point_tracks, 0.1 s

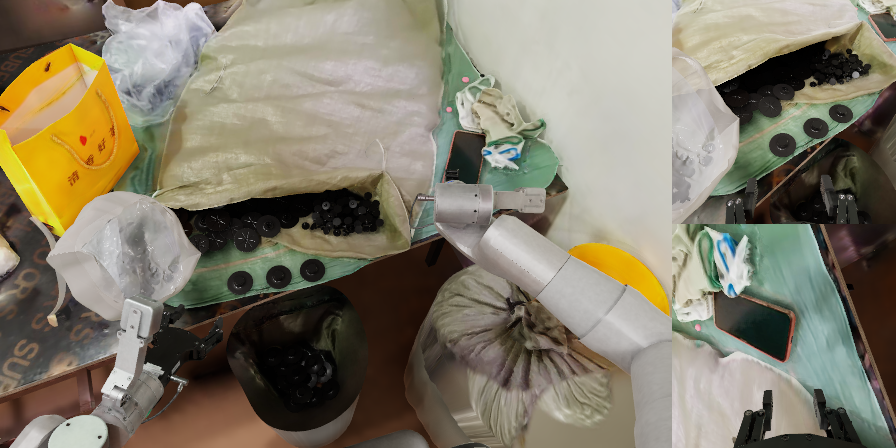R 226 -65 951, 16 -14 98, -3 99 15, 39. L -224 155 768, 27 -46 84, 95 27 -16, 62. Camera 876, 0 -50 -87
0: (453.6, 196.2, 0.834)
1: (450.0, 176.3, 0.947)
2: (448.0, 206.0, 0.956)
10: (152.7, 374.7, 0.667)
11: (220.4, 328.2, 0.762)
12: (174.4, 312.7, 0.775)

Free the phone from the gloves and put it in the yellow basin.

0: (458.7, 195.2, 0.846)
1: (457.0, 176.4, 0.958)
2: (451.8, 205.8, 0.967)
10: (152.6, 374.6, 0.667)
11: (220.4, 328.3, 0.762)
12: (174.3, 312.8, 0.775)
